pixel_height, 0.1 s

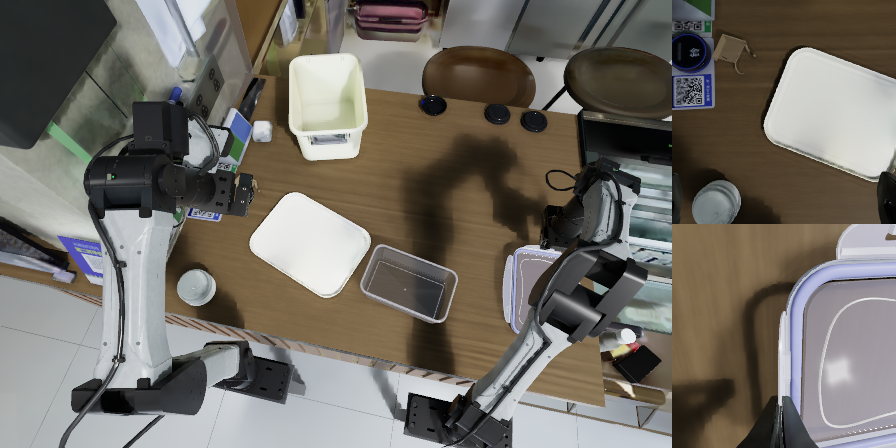R 460 818 335, -1 100 -6, -20 -6 -98, 2. L -219 554 339, 9 87 48, 98 1 -20, 97. Camera 873, -3 90 44, 100 4 0

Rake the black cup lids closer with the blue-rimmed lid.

R560235130516491492498 L222190319500500500501
